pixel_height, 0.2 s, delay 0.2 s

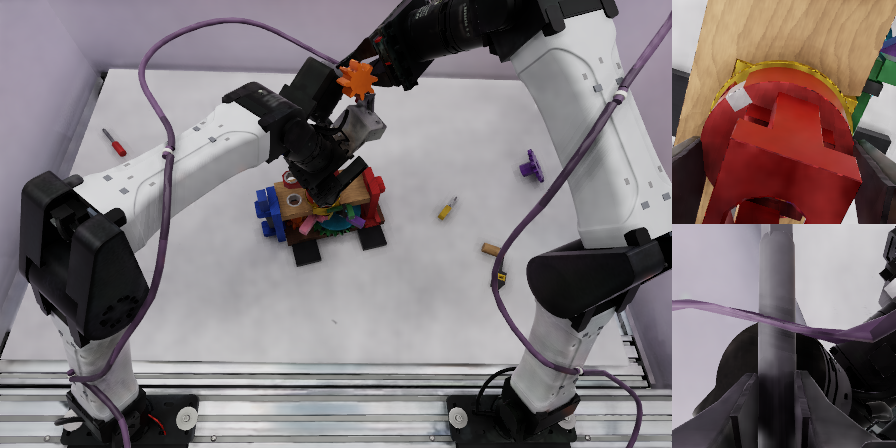R 32 353 415, -63 64 45, 52 77 -36, 16. L -4 573 372, 40 87 28, 56 1 -83, 62. Camera 704, 3 89 46, 100 -3 0

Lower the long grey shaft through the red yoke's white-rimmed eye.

R351068350500500500484 L323185132500500500512
